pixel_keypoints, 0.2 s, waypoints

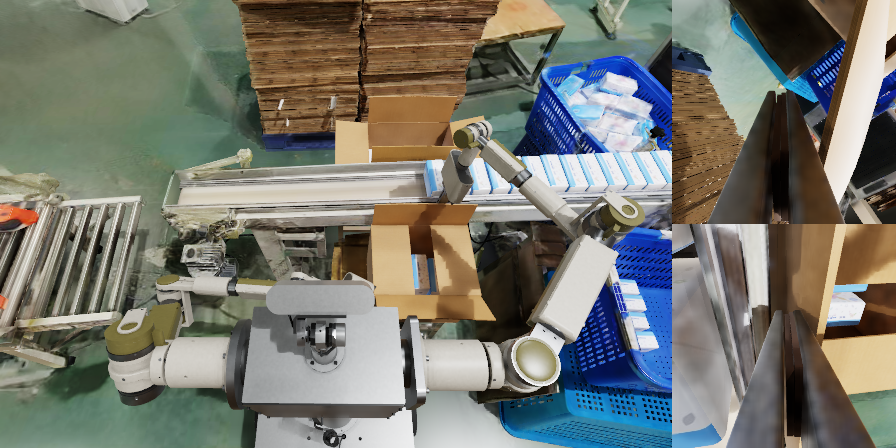R 347 -68 1236, -16 62 77, 1 78 -62, 0. L 139 277 1142, 80 43 42, 51 -86 -10, 0. Camera 1091, -2 -52 -86

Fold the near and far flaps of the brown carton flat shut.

R619439503604473503605481503 L514606492547623492543631492
